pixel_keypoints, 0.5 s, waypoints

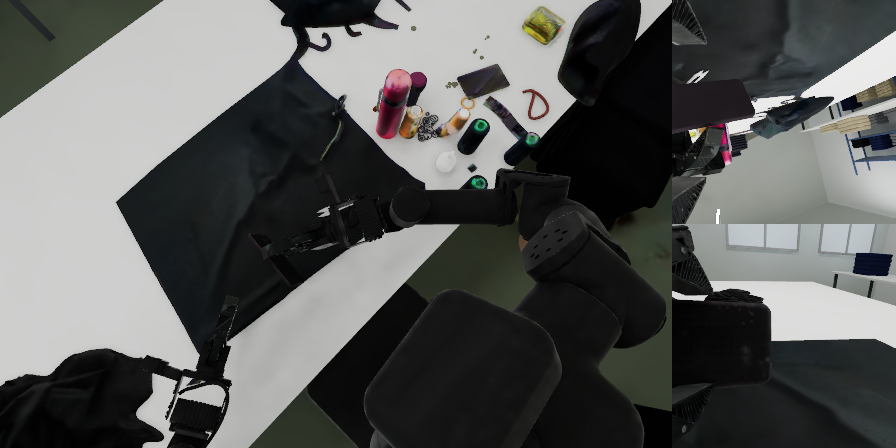R -149 69 872, -89 33 30, 33 4 94, 79. L -221 151 807, 21 -90 39, 27 -33 -90, 108. Camera 994, 0 -26 -97

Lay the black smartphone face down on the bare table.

R485532511433558490439561449 L406683536421600511431607518
